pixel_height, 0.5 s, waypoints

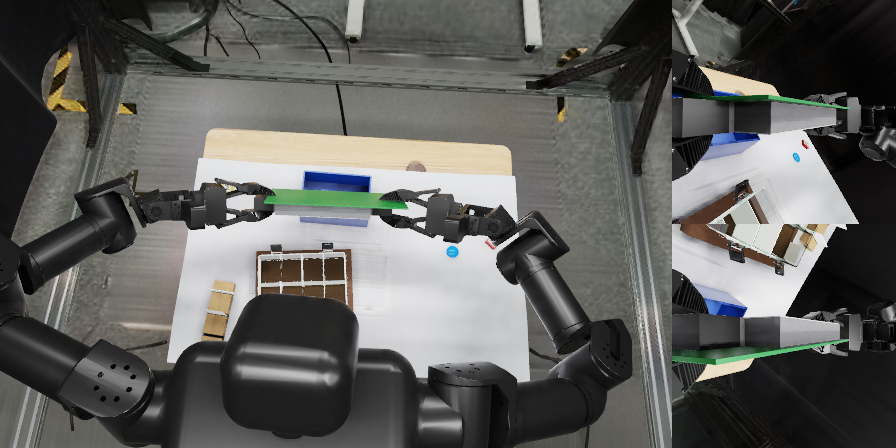R 122 1093 410, -92 31 25, 4 -54 84, 29. L -128 1090 420, 93 32 17, -4 55 -84, 29. Camera 1252, 1 95 32, 100 -1 0

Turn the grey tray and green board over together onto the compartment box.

R379221169439497502483 L261217173440498501483
